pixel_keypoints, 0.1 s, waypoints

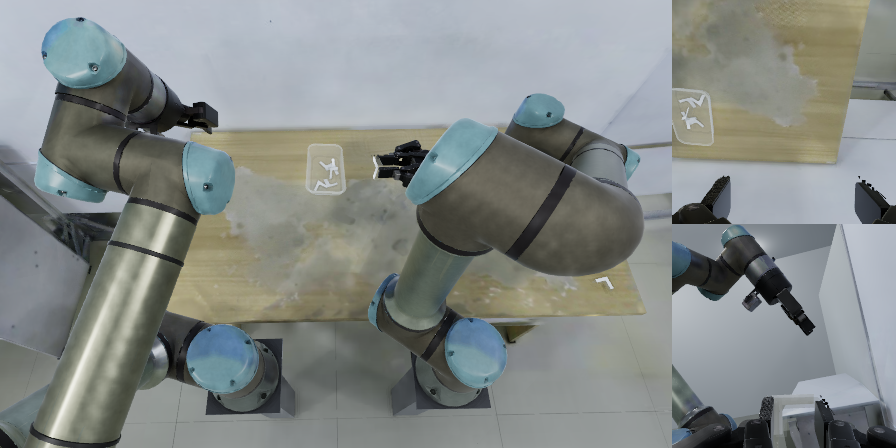R 93 -114 817, -99 3 -16, -13 -75 65, 31. L -277 -175 757, 0 3 100, -100 4 -1, 87. Camera 994, 0 -48 -88

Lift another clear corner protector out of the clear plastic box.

R613408477555395488554389468
